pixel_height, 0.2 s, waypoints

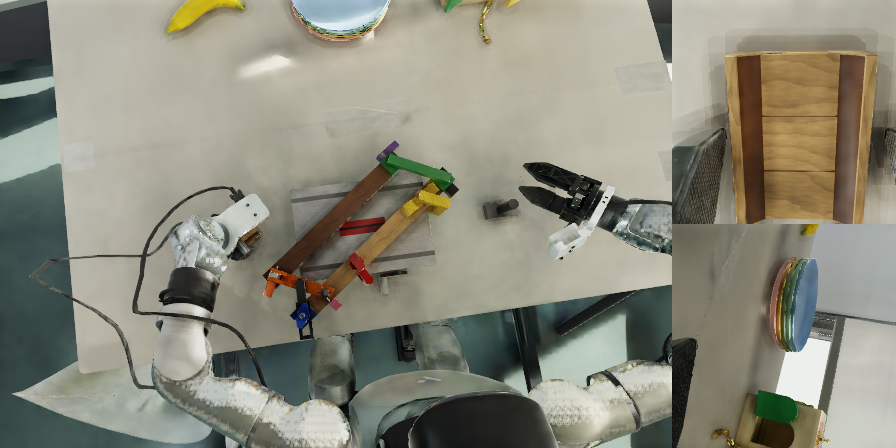R 290 663 174, -81 34 49, -29 -94 18, 74. L -172 818 106, 14 98 13, 62 2 -79, 56. Camera 833, 0 99 16, 100 0 0

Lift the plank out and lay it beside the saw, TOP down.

R530178170500499500501 L238237016500499500501
